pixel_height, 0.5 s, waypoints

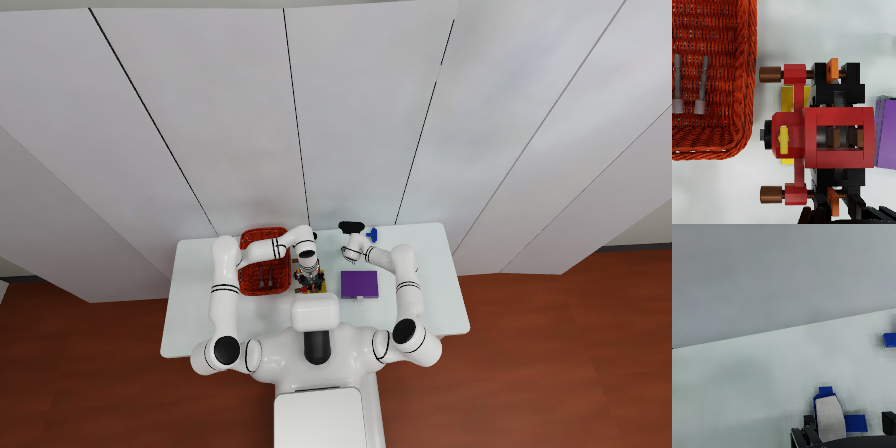R 73 1386 673, 3 90 43, 100 0 -6, 62. L -83 1231 459, 2 100 0, 99 -2 14, 23. Camera 1420, 0 87 50, 100 0 0

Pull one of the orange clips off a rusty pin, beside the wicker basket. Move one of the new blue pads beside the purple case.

R352251012499499501460 L313286172499500500477
